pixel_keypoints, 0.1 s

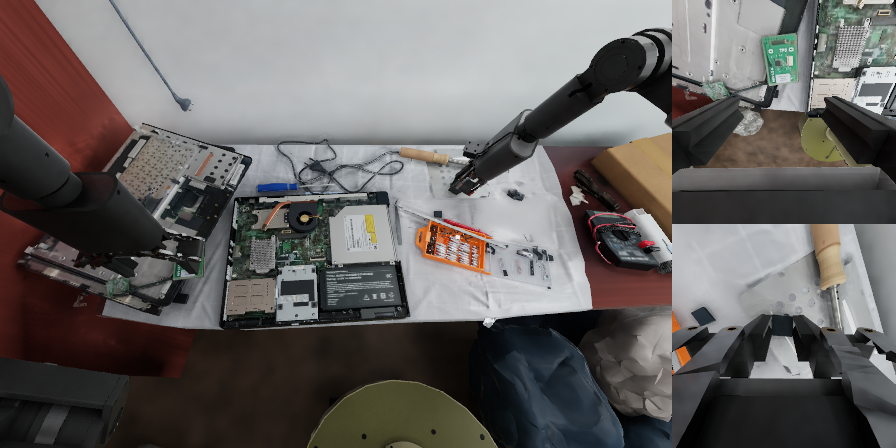R 281 -95 660, -14 26 95, 50 -81 30, 23. L -258 69 438, -3 49 87, 100 -4 6, 78. Camera 555, 2 -48 -88

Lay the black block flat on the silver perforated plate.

R656401505618454500627425507 L281513500363565500297570500
